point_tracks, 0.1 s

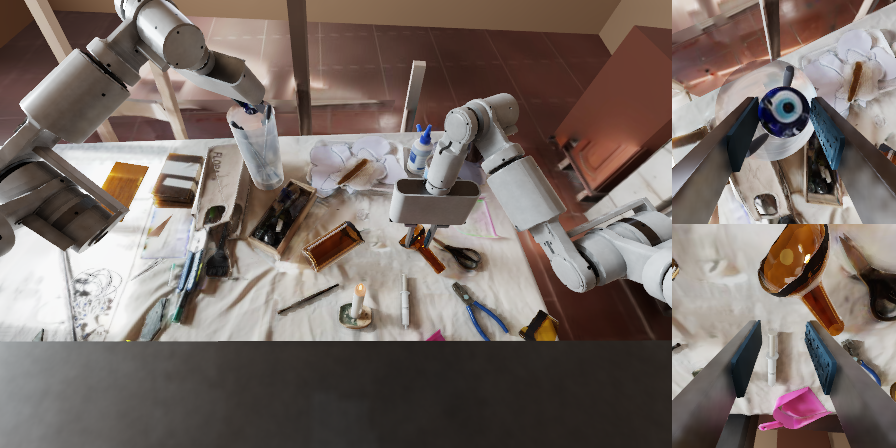R 193 42 756, -2 63 78, 100 3 0, 35. L -194 -273 730, 20 4 98, 91 36 -20, 41. Base. Head 0 58. Camera 763, -1 -53 -85
0: (430.2, 207.9, 0.662)
1: (406.0, 241.3, 0.756)
2: (429.2, 242.0, 0.756)
10: (222.0, 78.9, 0.613)
11: (262.5, 108.2, 0.724)
12: (239.7, 100.6, 0.737)
base: (0.000, 0.000, 0.000)
head: (0.000, 1.010)

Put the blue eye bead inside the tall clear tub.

0: (423.4, 220.6, 0.666)
1: (400.7, 256.7, 0.751)
2: (424.6, 258.3, 0.749)
10: (218.3, 72.3, 0.627)
11: (256.5, 104.3, 0.738)
12: (238.7, 98.0, 0.749)
